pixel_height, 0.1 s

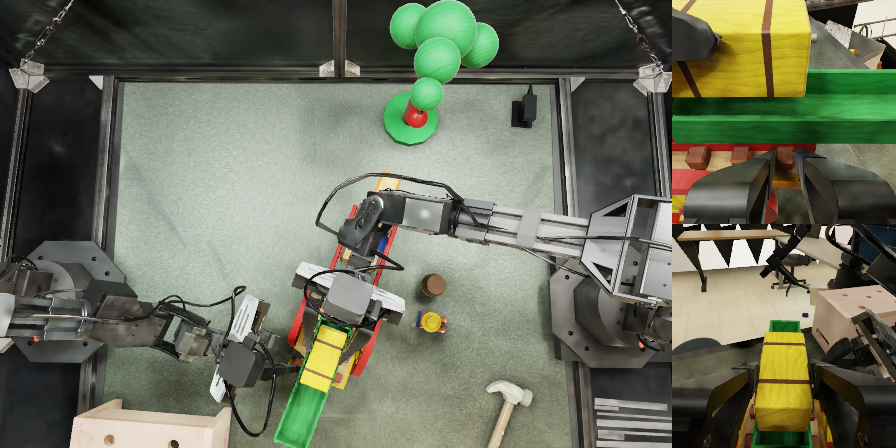R -16 679 -79, -33 35 -88, -94 -2 35, 41. L -68 758 -102, 81 49 -31, -35 1 -94, 11. Camera 861, 0 99 15, 100 0 0

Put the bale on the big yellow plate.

R327351175500500499459 L295360103500500500489
